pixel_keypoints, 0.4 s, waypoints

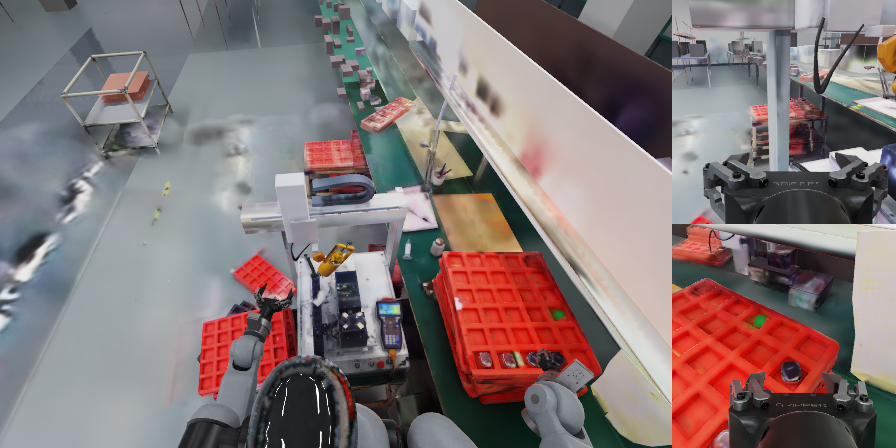R 618 381 864, 63 5 78, 60 60 -52, 69. L -221 240 1231, 20 -56 80, 98 14 -14, 102. Camera 1282, -2 -64 -76

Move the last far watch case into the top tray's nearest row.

done
